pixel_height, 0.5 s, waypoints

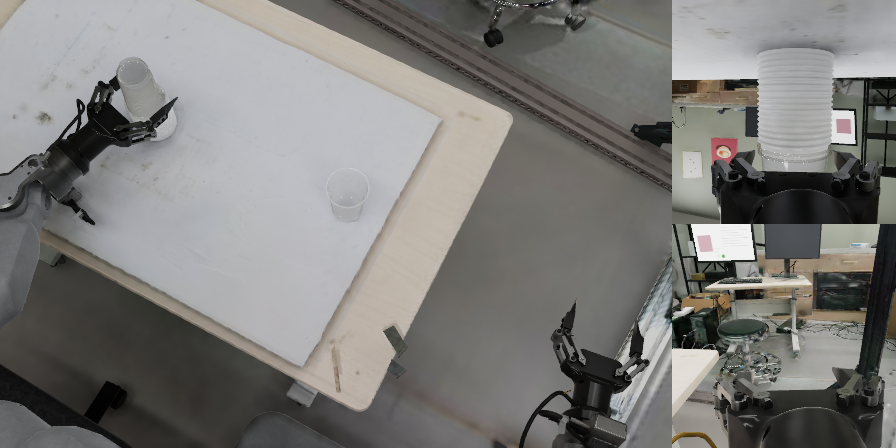R 392 1124 261, 33 28 90, 94 0 -34, 88. L -297 1150 651, 68 1 73, -73 1 68, 86. Camera 1271, 0 94 33, 100 0 0

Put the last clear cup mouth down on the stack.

L131099141500500500499
